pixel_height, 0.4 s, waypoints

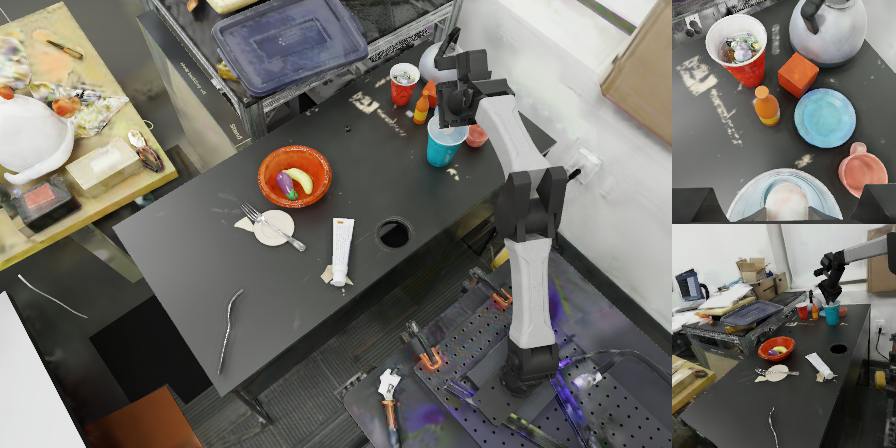R 277 949 758, -10 81 58, 99 0 16, 33. Camera 1071, 1 89 46, 100 -1 0

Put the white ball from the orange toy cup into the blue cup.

R447129107497500500488
